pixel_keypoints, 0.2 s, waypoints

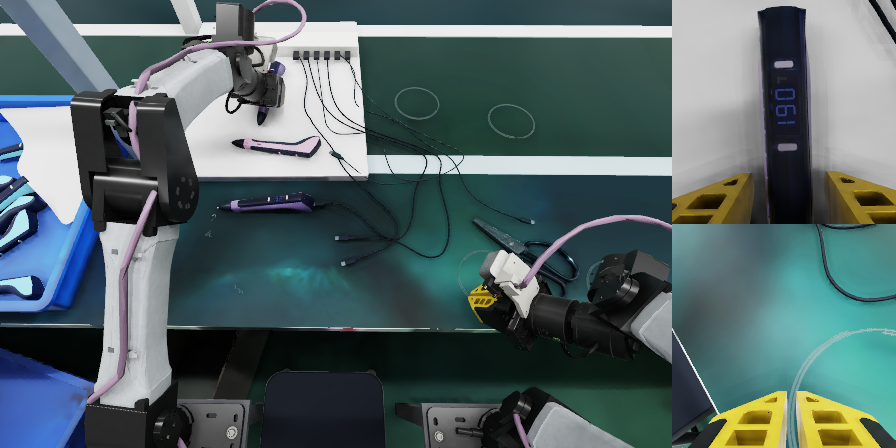R 225 120 527, -58 -4 81, 59 -71 38, 5. L -153 -288 733, 12 -19 97, 98 16 -9, 36. Camera 563, 0 -45 -89

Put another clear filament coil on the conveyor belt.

R732639471642615480647600476 L411288500445309499417305500
